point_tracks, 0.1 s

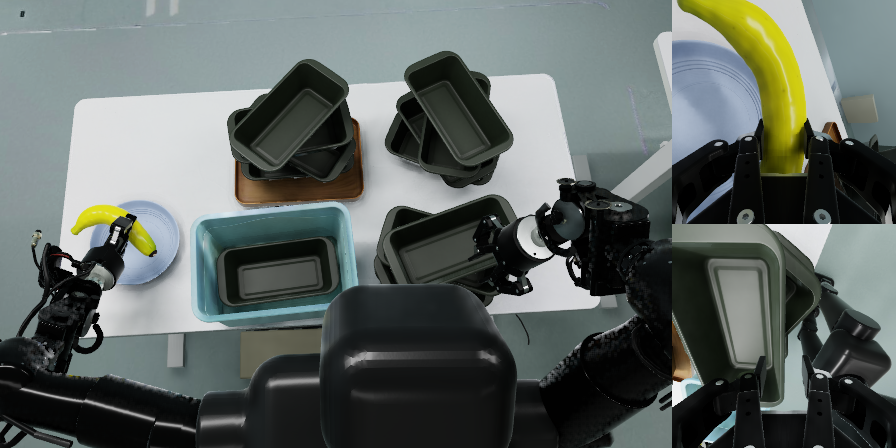R 250 76 978, -27 35 90, 36 90 -24, 39. L -435 4 1188, 8 -59 81, 40 -72 -57, 37. Camera 1227, -1 -33 -94
0: (520.1, 246.5, 0.870)
1: (473.9, 252.6, 0.985)
2: (488.2, 284.0, 0.971)
10: (105.2, 262.5, 1.092)
11: (131.4, 216.0, 1.172)
12: (126.3, 235.5, 1.204)

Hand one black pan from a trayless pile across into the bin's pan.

0: (519.9, 246.5, 0.870)
1: (473.8, 252.8, 0.985)
2: (487.8, 283.8, 0.971)
10: (107.5, 264.2, 1.099)
11: (133.1, 220.5, 1.184)
12: (129.2, 235.6, 1.209)
